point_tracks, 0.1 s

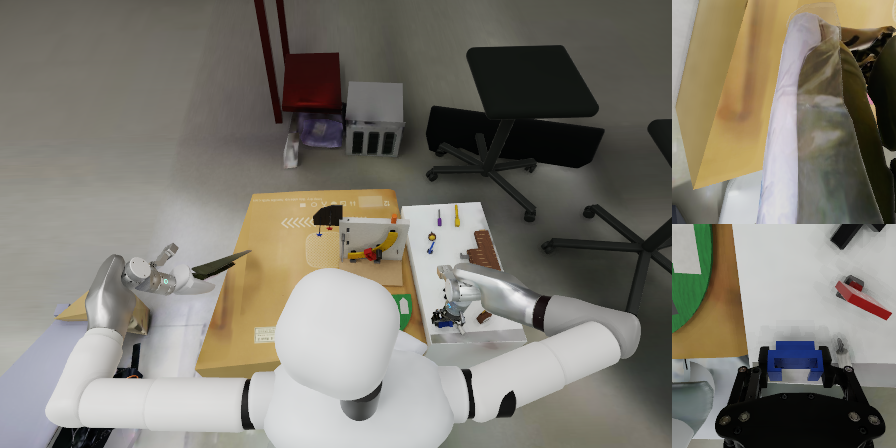R 332 297 1260, 1 51 86, 100 -8 4, 43. L -390 211 1240, 48 31 82, 82 -48 -30, 70. Camera 1250, -1 -56 -83
0: (453.9, 307.7, 1.157)
1: (434.5, 322.0, 1.259)
2: (454.8, 320.2, 1.261)
10: (174.2, 286.8, 1.142)
11: (217.3, 287.4, 1.227)
12: (195.5, 300.4, 1.254)

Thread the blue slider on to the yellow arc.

0: (455.6, 315.7, 1.145)
1: (441.6, 322.6, 1.256)
2: (448.0, 322.1, 1.257)
10: (174.1, 286.8, 1.142)
11: (217.3, 287.4, 1.227)
12: (195.4, 300.4, 1.254)
